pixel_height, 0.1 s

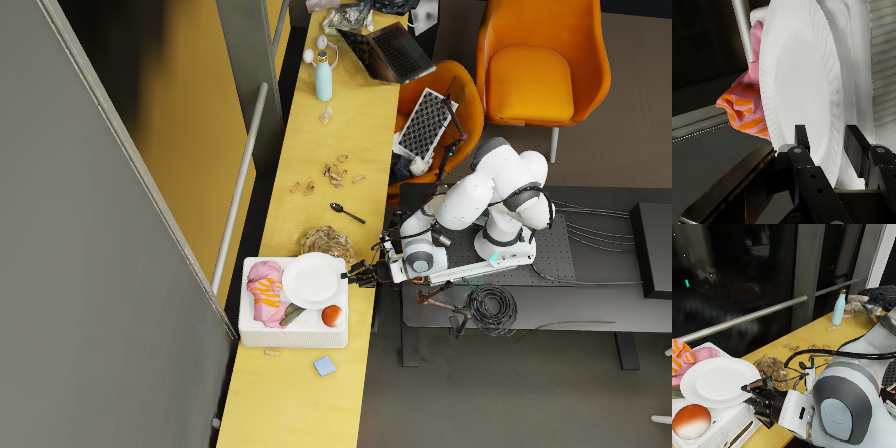R 22 1887 753, -95 31 -7, 32 93 -20, 30. Camera 2082, -1 89 45, 100 1 0

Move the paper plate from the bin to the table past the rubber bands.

R346278194500500500497
